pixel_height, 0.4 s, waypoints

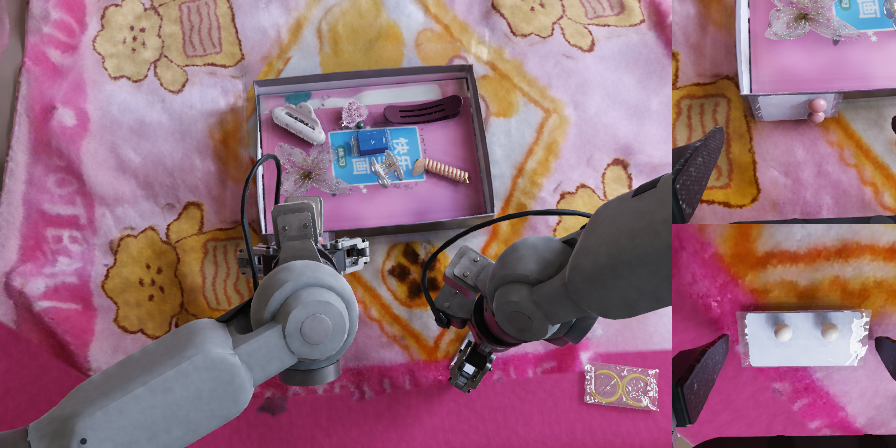R 183 1050 207, 0 100 -1, 54 0 84, 94. L -40 963 321, -4 88 48, 100 0 9, 100. Camera 1055, 0 94 34, 100 0 0

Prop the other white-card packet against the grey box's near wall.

R478348007501500501478 L303246092500500500501
